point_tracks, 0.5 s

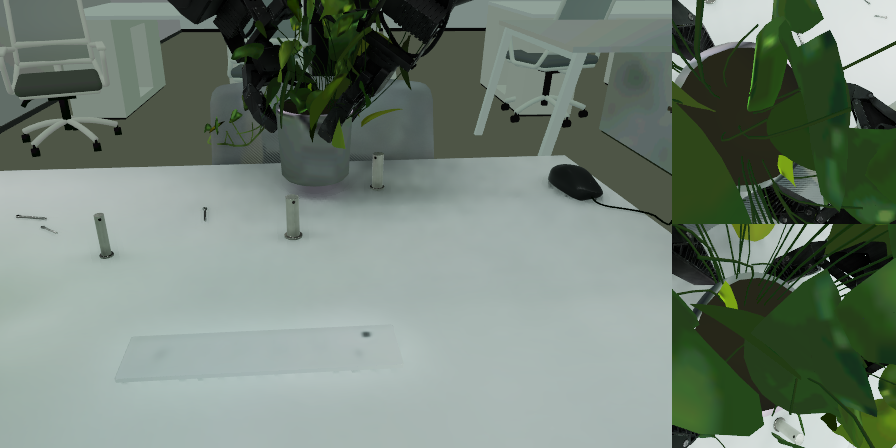R -63 -166 997, 49 87 -5, -67 33 -67, 104. L -10 -152 965, -52 68 52, 32 -41 85, 101. Camera 383, 0 -90 -43
0: (268.2, 72.5, 1.003)
1: (324.5, 123.1, 1.038)
2: (274.9, 138.5, 0.955)
10: (368.2, 78.2, 0.903)
11: (341.0, 125.9, 1.017)
12: (318.0, 145.6, 0.914)

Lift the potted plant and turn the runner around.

0: (263.5, 64.6, 0.968)
1: (320.4, 113.5, 1.022)
2: (289.4, 129.4, 0.930)
10: (363.4, 68.7, 0.928)
11: (323.8, 115.7, 1.027)
12: (316.6, 133.9, 0.924)
